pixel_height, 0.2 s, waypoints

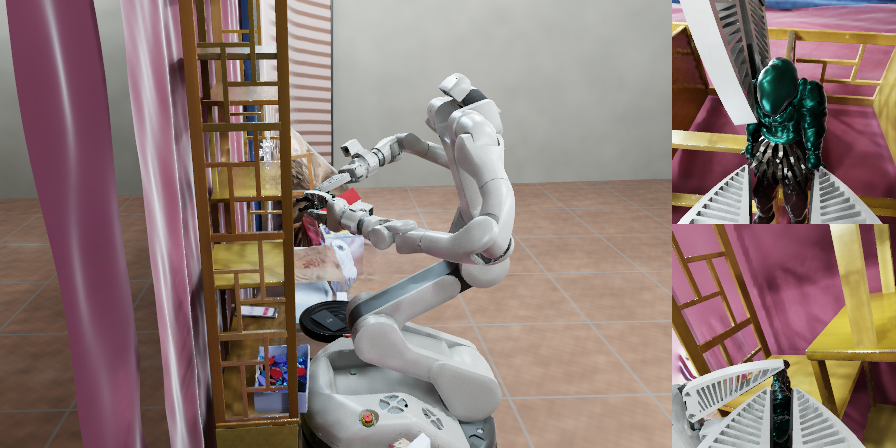R -45 553 1840, -71 25 -66, -59 30 75, 16. L -88 583 1794, -70 -5 71, 1 100 8, 52. Camera 1172, 0 34 94, 100 0 0

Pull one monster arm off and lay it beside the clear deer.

R321186629501501500484 L309203588501500499459
